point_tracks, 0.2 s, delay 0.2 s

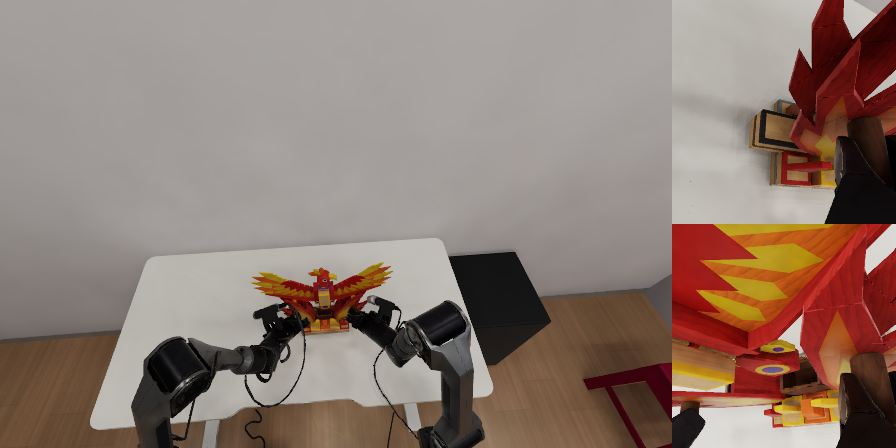R 56 273 980, -49 -16 86, 78 37 51, 18. L -125 285 970, 25 -17 95, 87 -39 -29, 17. Camera 1073, -1 -63 -77
0: (377.8, 330.6, 0.876)
1: (349.8, 311.6, 0.970)
2: (359.0, 314.5, 0.989)
10: (278.1, 338.1, 0.856)
11: (299.9, 316.1, 0.965)
12: (289.6, 319.8, 0.976)

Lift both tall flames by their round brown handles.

0: (376.2, 330.2, 0.875)
1: (349.3, 311.8, 0.970)
2: (355.0, 313.4, 0.982)
10: (279.6, 338.3, 0.854)
11: (299.7, 317.0, 0.964)
12: (293.5, 319.1, 0.971)
